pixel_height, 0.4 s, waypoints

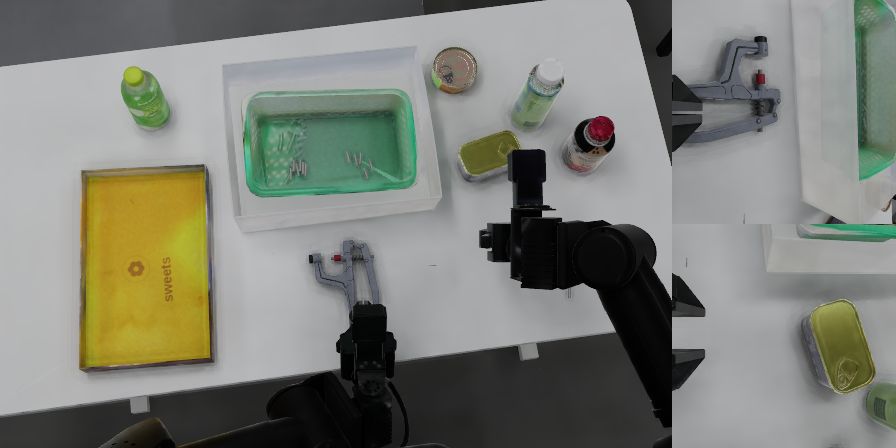R 250 1275 339, -9 95 31, 100 8 4, 26. L 44 1335 233, -3 64 77, 100 0 3, 3. Camera 1368, 0 96 27, 100 0 0

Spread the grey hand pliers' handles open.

R527255075491507497501 L363313029500499500499
